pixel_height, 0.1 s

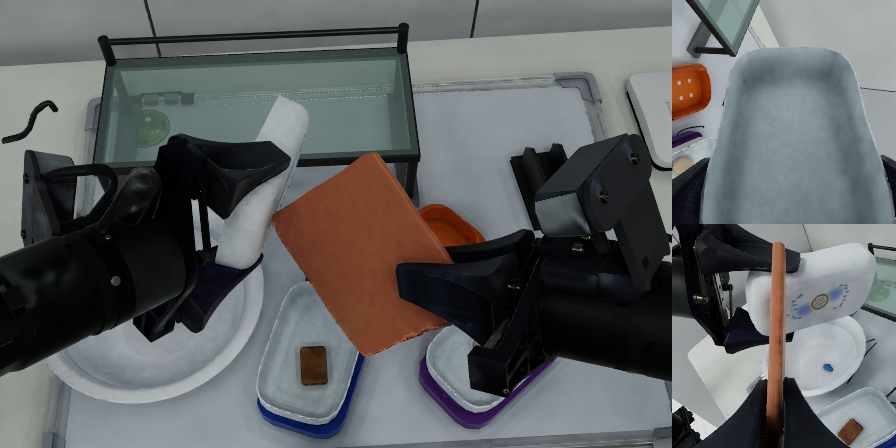R 47 408 214, -83 40 39, 54 39 75, 5. L -61 435 279, 65 40 64, 26 -92 31, 77. Camera 729, -1 85 52, 100 1 0

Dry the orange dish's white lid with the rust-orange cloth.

R423287319501498499495 L249208294500500500489
